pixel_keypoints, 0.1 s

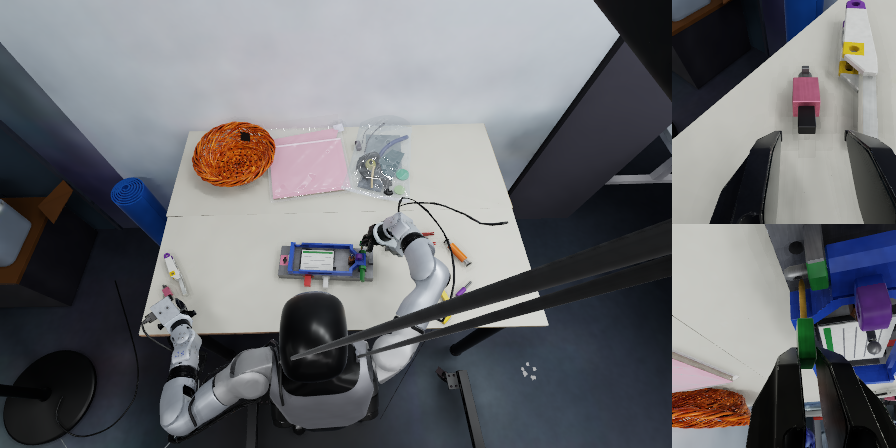R 82 54 1046, -49 29 82, -29 84 -46, 7. L -473 232 1012, -56 -41 72, 78 -56 30, 30. Camera 1046, -2 -49 -87

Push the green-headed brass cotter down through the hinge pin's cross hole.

R552510495529522494527530498 L347659500346611501328629499
